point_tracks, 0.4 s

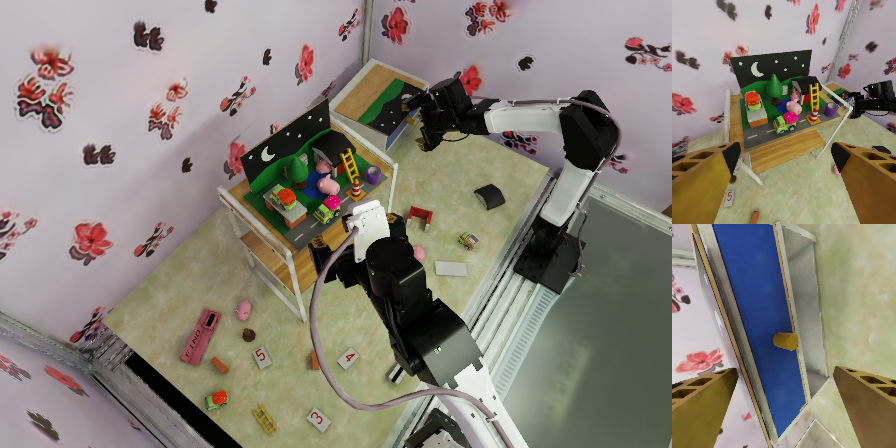R 215 -280 1215, -50 -13 85, 43 82 38, 93. L 22 11 692, -36 -57 74, 92 -33 19, 93. Camera 1024, 0 -52 -86
0: (442.9, 121.4, 1.112)
1: (405.0, 105.9, 1.193)
2: (419.7, 142.3, 1.236)
10: (382.1, 280.9, 0.603)
11: (381.4, 219.5, 0.703)
12: (316.6, 243.0, 0.681)

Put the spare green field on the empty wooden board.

0: (444.6, 122.7, 1.112)
1: (406.7, 107.2, 1.193)
2: (421.2, 143.7, 1.236)
10: (382.2, 280.7, 0.603)
11: (381.4, 219.4, 0.703)
12: (316.6, 243.0, 0.681)
